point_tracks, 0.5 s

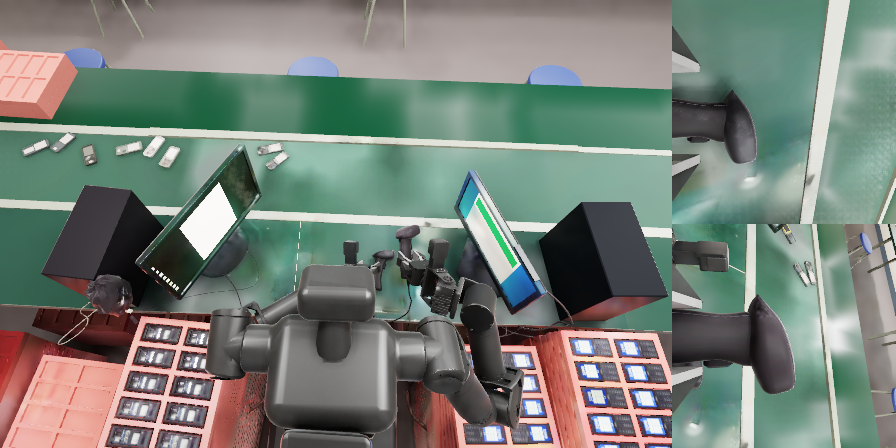R 217 98 1182, -28 -41 87, 96 -3 29, 44. L 126 153 1447, 47 -20 86, 88 3 -47, 61. Camera 1441, 0 -46 -89
0: (426.2, 277.0, 1.077)
1: (397.8, 256.7, 1.172)
2: (416.7, 255.6, 1.191)
10: (356.3, 275.2, 1.343)
11: (380.1, 266.1, 1.427)
12: (360.0, 264.3, 1.466)

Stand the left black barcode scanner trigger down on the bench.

0: (461.8, 274.8, 1.075)
1: (430.8, 255.3, 1.168)
2: (441.3, 255.6, 1.185)
10: (358.2, 275.0, 1.344)
11: (382.0, 266.0, 1.428)
12: (361.7, 264.1, 1.467)
